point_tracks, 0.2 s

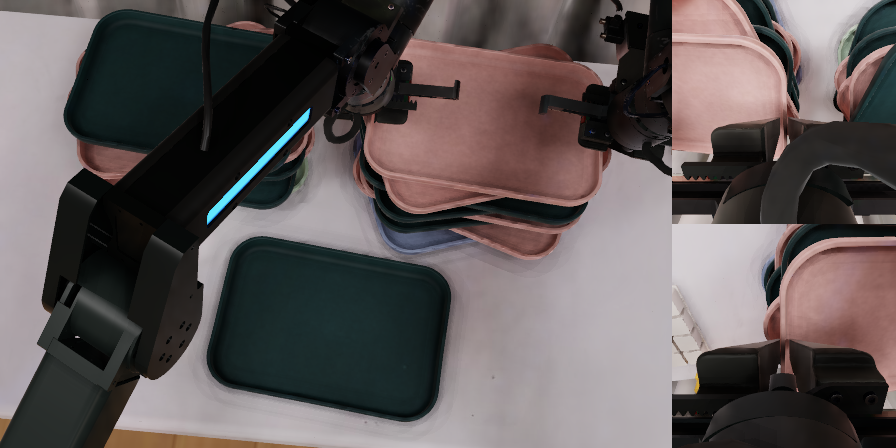R 265 -86 915, -8 10 99, -98 -19 -5, 6. L 38 -124 926, 14 3 99, -98 -11 14, 6. Camera 898, 3 -44 -90
0: (650.8, 111.8, 0.796)
1: (613.4, 140.9, 0.915)
2: (588.2, 135.7, 0.914)
10: (360.1, 79.9, 0.807)
11: (360.6, 100.1, 0.928)
12: (386.2, 102.5, 0.924)

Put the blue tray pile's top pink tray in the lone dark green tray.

0: (651.6, 111.8, 0.796)
1: (611.2, 140.3, 0.915)
2: (591.9, 136.3, 0.914)
10: (361.1, 80.2, 0.808)
11: (363.6, 100.7, 0.928)
12: (383.1, 102.7, 0.925)
